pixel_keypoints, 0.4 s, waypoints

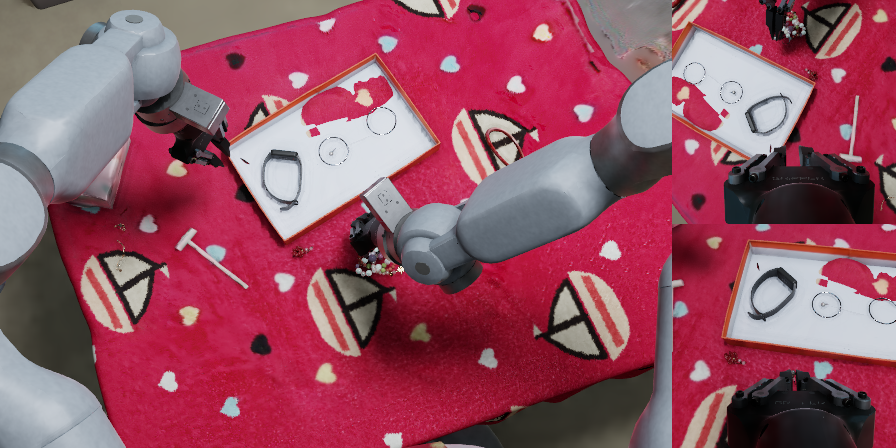R 31 -3 1283, -30 -10 95, 76 -63 17, 6. L -161 -93 1200, 22 29 93, -48 86 -16, 16. Camera 1302, 0 -24 -97

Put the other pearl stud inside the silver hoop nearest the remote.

R566422517529431515536416514 L359356500384423500397388501
